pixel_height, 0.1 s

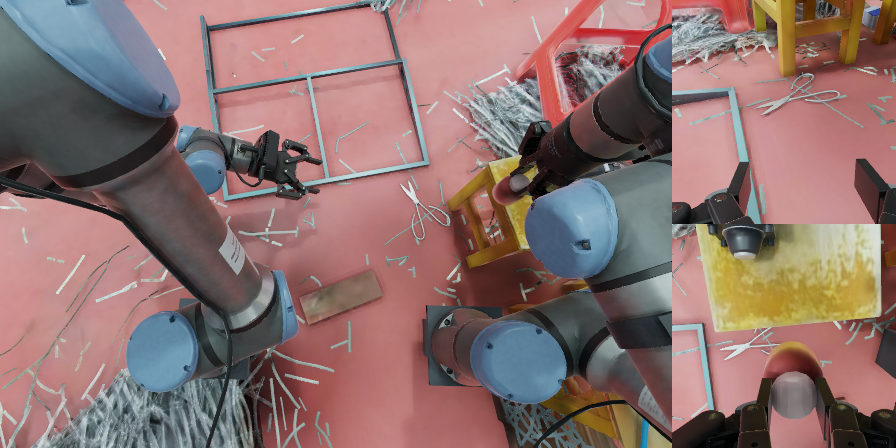R 316 547 204, 0 100 0, 14 0 -99, 31. L -48 792 309, 88 46 -7, -8 0 -100, 72. Camera 945, 0 97 23, 100 0 0

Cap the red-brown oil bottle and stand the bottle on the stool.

R557198388500500500469 L318177153500500500501
